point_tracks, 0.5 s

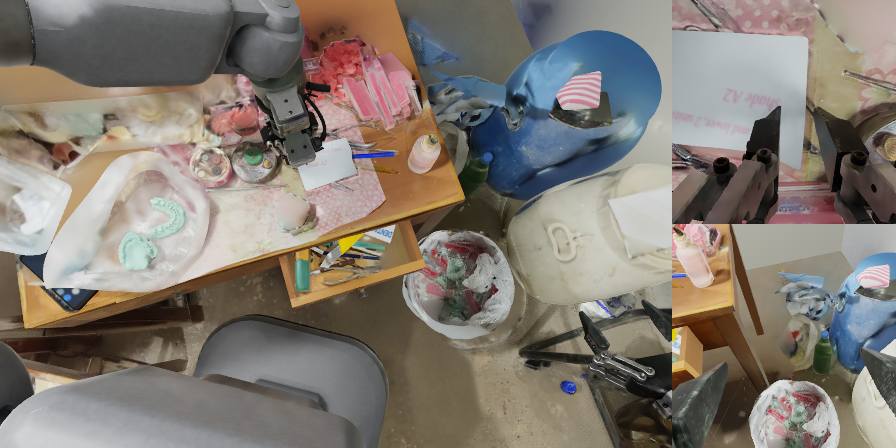R 381 116 591, -14 -65 75, 99 -16 4, 88. L -67 -112 790, 8 40 91, -94 35 -7, 23. Camera 769, 0 -21 -98
0: (677.0, 390.8, 0.501)
1: (575.1, 315.5, 0.589)
2: (650.7, 302.2, 0.593)
10: (287.7, 122.8, 0.680)
11: (288.4, 166.8, 0.788)
12: (310.3, 159.0, 0.791)

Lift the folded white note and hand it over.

10: (289.1, 126.2, 0.686)
11: (295.0, 167.3, 0.795)
12: (305.2, 163.7, 0.796)
